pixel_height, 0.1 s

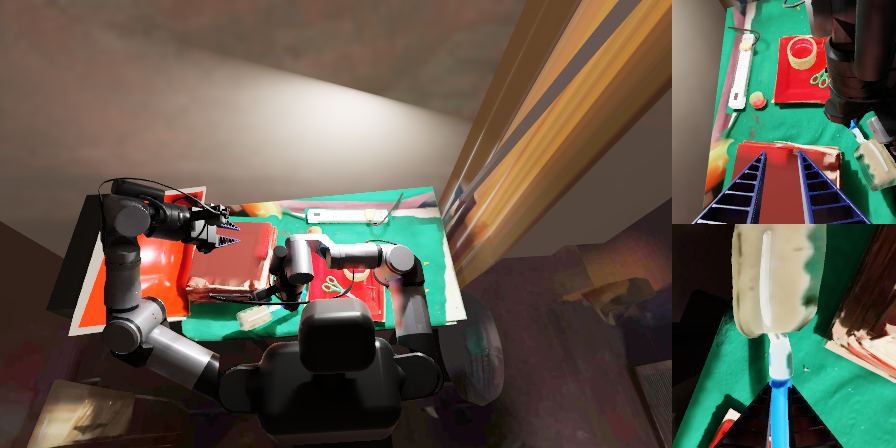R -185 1096 328, -33 93 -18, -45 1 89, 15. L -280 833 439, 66 72 20, 9 20 -98, 30. Camera 1159, -1 87 49, 100 1 0

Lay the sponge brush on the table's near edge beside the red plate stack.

R281304038500499499485 L237235326500500500501
